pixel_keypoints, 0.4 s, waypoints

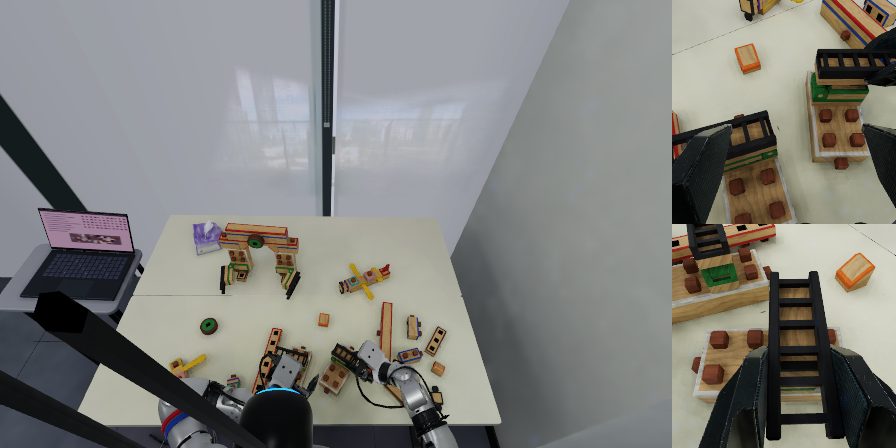R 45 376 896, -74 -1 67, 53 -61 59, 31. L -85 369 829, 45 -18 87, 84 41 -35, 79. Camera 1000, 2 -68 -73

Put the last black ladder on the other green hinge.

R553724502514707513518699492 L438760500484734498451698502
